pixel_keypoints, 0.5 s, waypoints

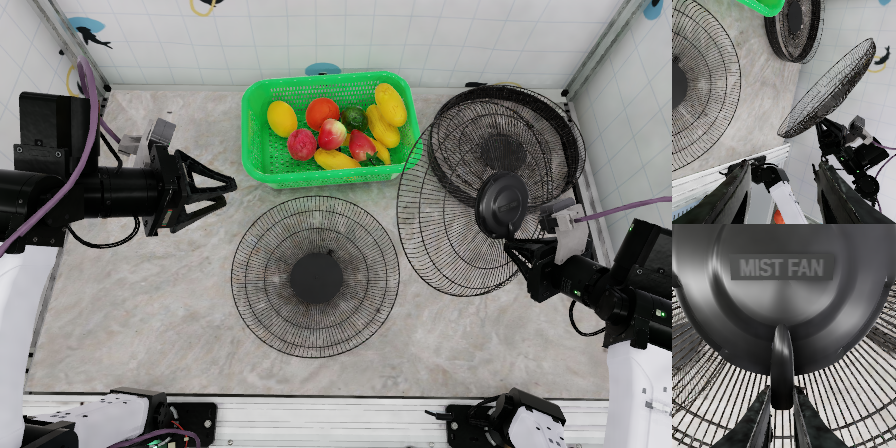R 277 36 678, -46 -35 82, 88 -31 36, 11. L -148 -41 568, 79 -4 61, 50 -55 -67, 35. Camera 857, 0 -42 -91

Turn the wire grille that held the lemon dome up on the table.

R757637568705637592715632579 L285454500393433498378474503
